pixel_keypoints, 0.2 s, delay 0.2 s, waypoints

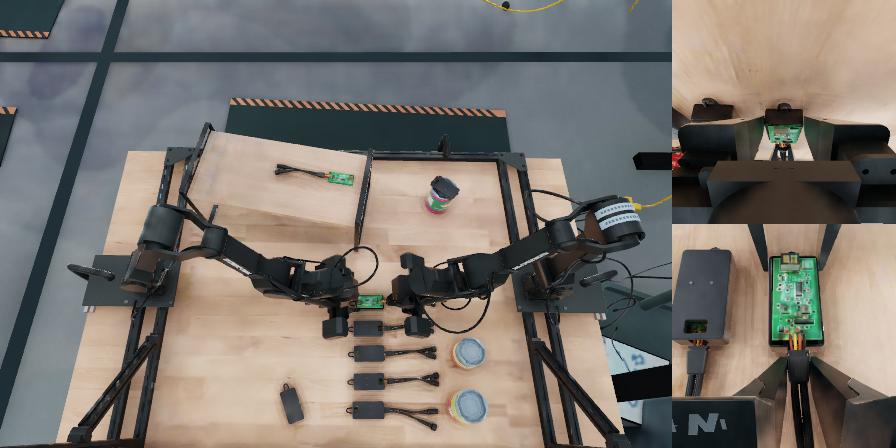R 133 181 1021, -63 32 71, 0 -91 41, 12. L 45 186 1028, 71 29 65, -2 -90 43, 35. Camera 1027, 1 -42 -91

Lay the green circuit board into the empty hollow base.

R596601508556621510556609505 L482602500518611493519622507
